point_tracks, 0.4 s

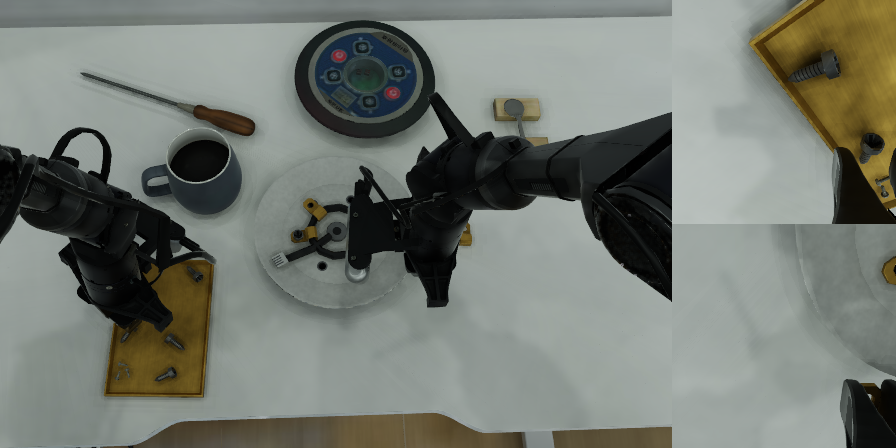R 98 44 843, -2 39 92, -7 -92 39, 14. L -248 105 854, -11 54 84, 82 52 -22, 26. Camera 863, 2 -41 -91
0: (435.2, 221.3, 0.733)
1: (422.2, 276.3, 0.837)
2: (418.8, 248.4, 0.850)
10: (109.5, 263.2, 0.753)
11: (139.5, 324.3, 0.848)
12: (109.8, 302.9, 0.859)

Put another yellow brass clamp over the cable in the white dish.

0: (401.0, 214.4, 0.726)
1: (395.6, 265.4, 0.832)
2: (387.9, 250.5, 0.839)
10: (109.6, 263.3, 0.753)
11: (139.6, 324.6, 0.848)
12: (109.7, 303.0, 0.859)
